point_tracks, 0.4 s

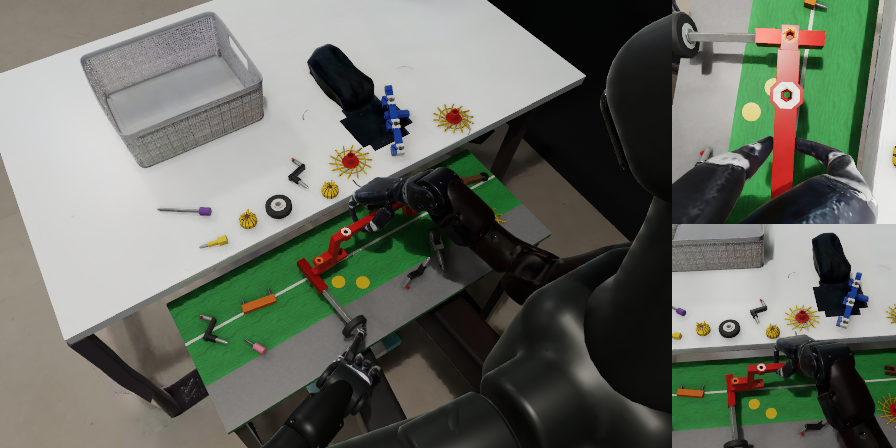R 48 6 1040, -30 71 64, -65 -64 41, 16, tips 1 91 166, -1 129 182, -14 93 121, -32 100 124, -51 106 119. L 51 216 1004, 41 -66 63, -23 60 77, 19, tips -4 102 162, -4 146 168, 12 111 112, 28 109 113, 48 110 110. Camera 882, 0 -55 -84
0: (379.9, 182.5, 0.962)
1: (365.2, 232.6, 1.032)
2: (353.5, 221.3, 1.047)
3: (0.001, 0.091, 0.166)
4: (-0.001, 0.129, 0.182)
5: (-0.014, 0.093, 0.121)
6: (-0.032, 0.100, 0.124)
7: (-0.051, 0.106, 0.119)
10: (336.6, 384.8, 0.928)
11: (358.9, 337.1, 1.019)
12: (364.3, 328.6, 0.988)
13: (-0.004, 0.102, 0.162)
14: (-0.004, 0.146, 0.168)
15: (0.012, 0.111, 0.112)
16: (0.028, 0.109, 0.113)
17: (0.048, 0.110, 0.110)

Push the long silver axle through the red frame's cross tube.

0: (379.3, 182.7, 0.964)
1: (362.9, 230.9, 1.036)
2: (356.3, 224.7, 1.044)
4: (-0.001, 0.128, 0.182)
10: (343.2, 385.1, 0.930)
11: (362.5, 333.8, 1.015)
12: (365.1, 329.3, 1.000)
13: (-0.004, 0.103, 0.162)
